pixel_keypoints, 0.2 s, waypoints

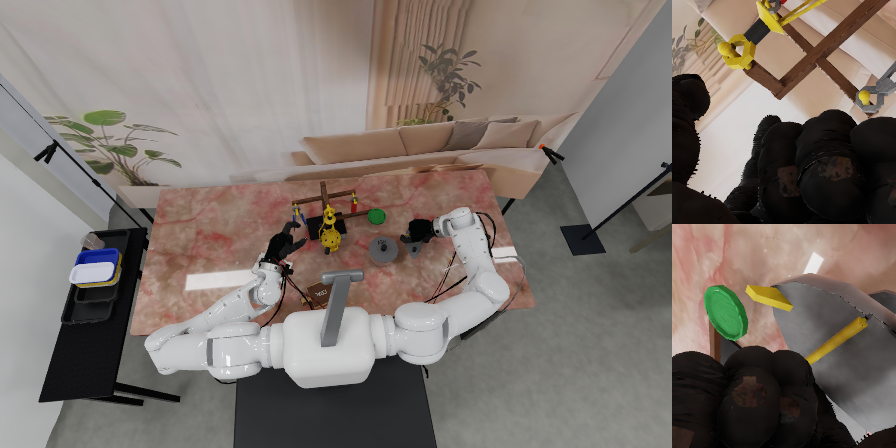R 320 43 1478, 5 34 94, 99 11 -10, 63, tips -8 -100 206, -4 -186 203, 8 -122 130, 21 -120 123, 32 -118 111. L -125 37 1278, 91 -39 16, -42 -78 47, 48, tips -18 113 192, -15 175 195, -1 122 125, 9 123 120, 18 125 101. Camera 1426, -2 -51 -86

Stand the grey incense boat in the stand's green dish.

R576489504564502503581506504t500500500i500500500m500500500 L434535500461502502470529498
